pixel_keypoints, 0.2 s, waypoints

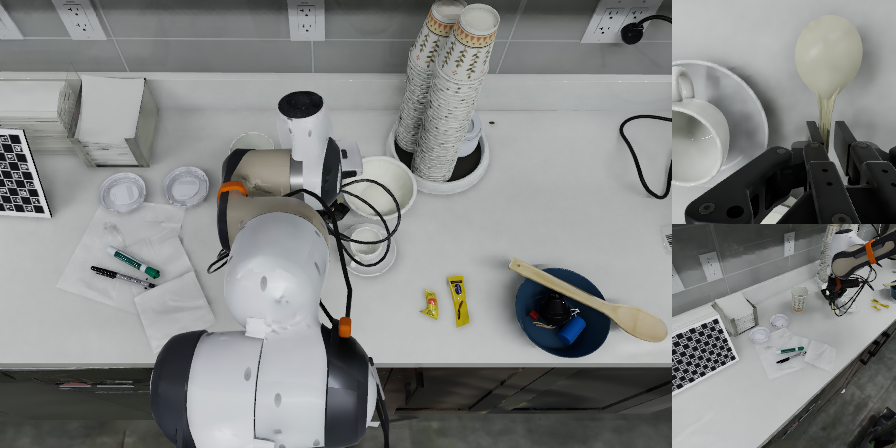R -27 -9 1156, 8 51 86, -81 -47 35, 15. Camera 1075, 1 -46 -89

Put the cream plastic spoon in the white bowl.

R485422466496472475488466470
